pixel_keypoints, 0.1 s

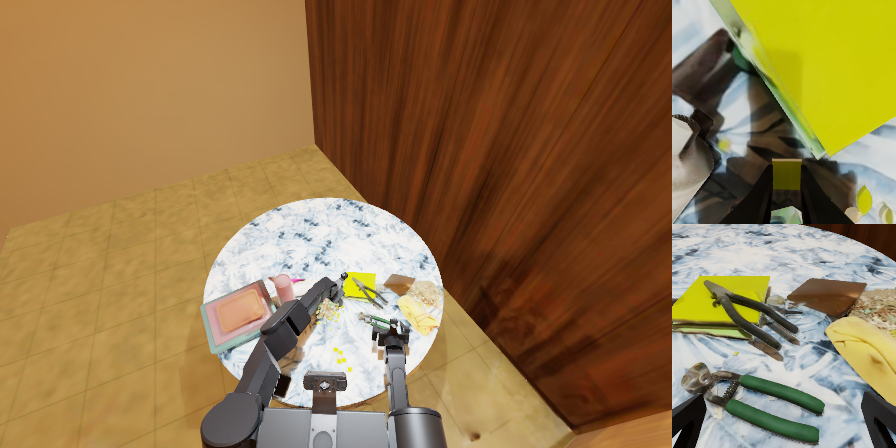R 218 416 1177, 3 -41 91, 100 3 -2, 99. L 2 350 1356, 22 50 84, 75 46 -48, 17. Camera 1229, -1 -70 -72

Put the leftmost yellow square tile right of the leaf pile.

L495598504501612507499607501
